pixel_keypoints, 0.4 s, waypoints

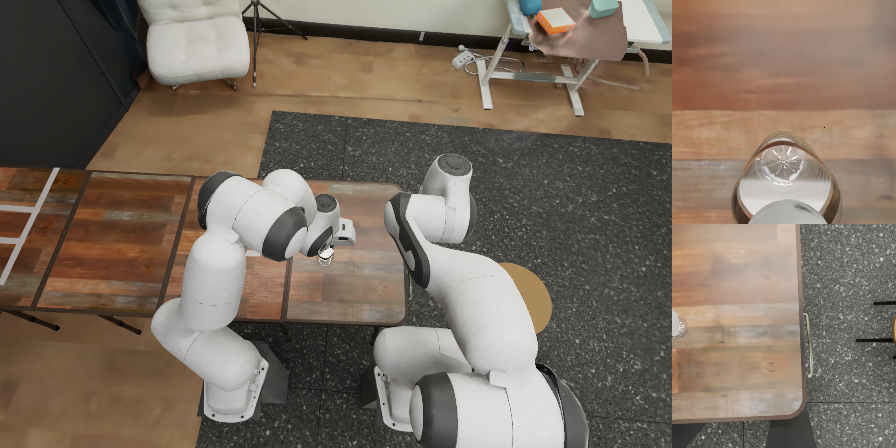R 229 13 1020, -4 48 88, 100 9 -1, 78. L -37 72 1319, -2 46 89, 100 5 -1, 33. Camera 1355, 2 -46 -89

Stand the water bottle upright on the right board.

L490508503496531502484530503
